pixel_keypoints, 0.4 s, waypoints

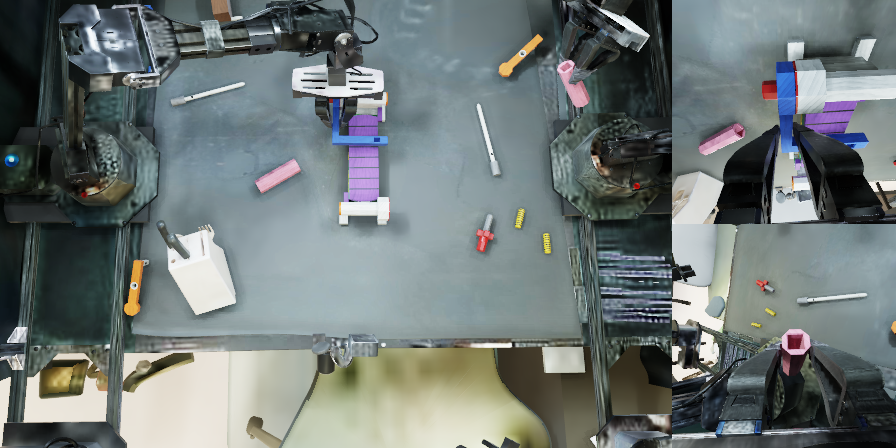R 376 -244 903, -40 72 57, -23 -67 70, 24. L 0 -185 1019, 0 42 91, 100 2 -1, 11. Camera 1039, -1 -18 -98

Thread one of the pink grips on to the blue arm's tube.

R773162469726273492722264474 L500284500506349500494349500
